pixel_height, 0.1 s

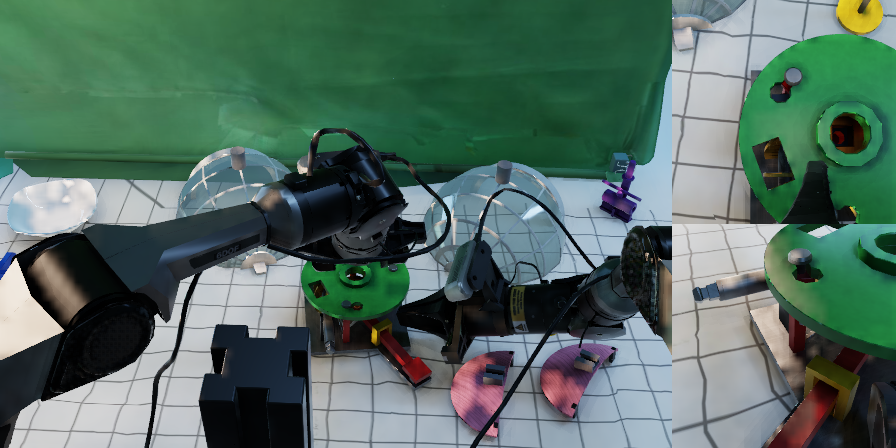R 92 677 632, -87 38 31, 33 -1 95, 0. L 25 585 640, 0 84 54, 100 -6 8, 51. Camera 718, 0 64 77, 100 0 0

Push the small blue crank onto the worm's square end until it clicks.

R410315041 L358255134500500500501
